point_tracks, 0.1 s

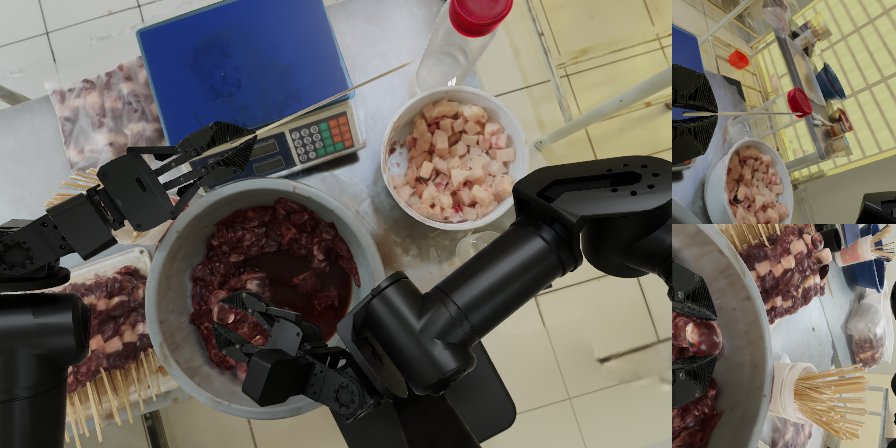R -174 138 567, -82 -23 52, 32 -94 8, 31. L -110 -107 459, 77 -51 37, 39 85 35, 3. Camera 735, -2 -7 -100
0: (281.1, 344.9, 0.504)
1: (217.1, 329.7, 0.565)
2: (228.4, 297.7, 0.569)
10: (154.8, 183.1, 0.414)
11: (251.7, 146.2, 0.463)
12: (243.0, 129.1, 0.455)

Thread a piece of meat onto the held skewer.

0: (312.8, 310.6, 0.494)
1: (242.9, 299.8, 0.552)
2: (251.5, 269.4, 0.554)
10: (154.9, 183.2, 0.414)
11: (251.2, 145.2, 0.462)
12: (243.5, 130.2, 0.455)
